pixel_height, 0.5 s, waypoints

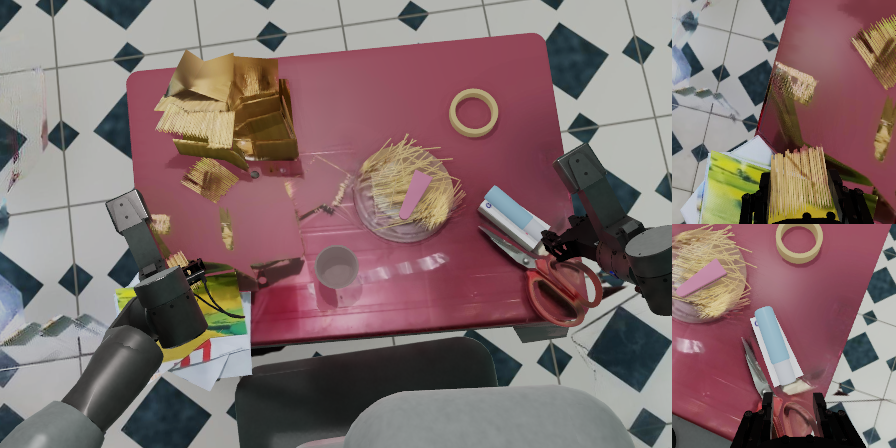R 318 1161 259, -21 90 37, 88 0 48, 37. L -241 1249 208, -14 94 32, 90 -2 44, 55. Camera 1286, 0 97 22, 100 0 0

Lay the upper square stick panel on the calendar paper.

R562230125500499500501 L168310035500501498489
